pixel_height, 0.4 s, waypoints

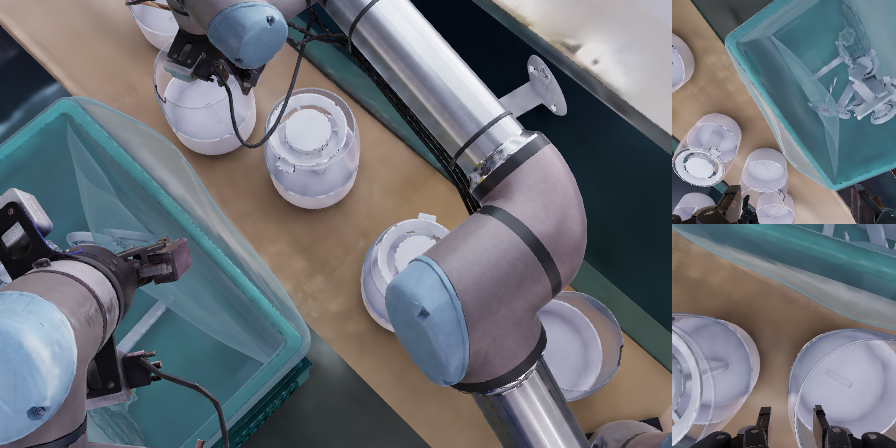R -155 884 519, 8 100 0, -91 7 41, 36. L -219 642 174, -9 88 46, -98 1 -21, 87. Camera 1066, 0 95 31, 100 0 0

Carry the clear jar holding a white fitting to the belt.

R232072209500500500501
